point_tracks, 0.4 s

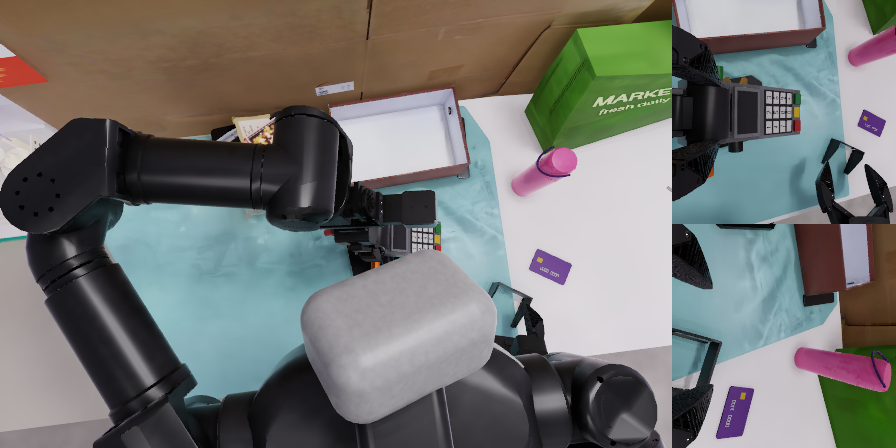R 339 153 1012, 15 -67 72, 99 14 -8, 92. L 80 15 869, 35 17 92, -4 98 -17, 54. Camera 1116, 0 -16 -99
0: (505.8, 347.6, 0.925)
1: (472.7, 293.8, 1.016)
2: (527.6, 301.9, 1.008)
10: (360.3, 220.2, 0.759)
11: (380.7, 253.0, 0.863)
12: (381.6, 212.0, 0.876)

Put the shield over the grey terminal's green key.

0: (507.3, 346.8, 0.952)
1: (485.3, 295.0, 1.052)
2: (533.5, 318.1, 1.044)
10: (360.3, 220.4, 0.759)
11: (380.9, 241.8, 0.866)
12: (381.4, 223.2, 0.872)
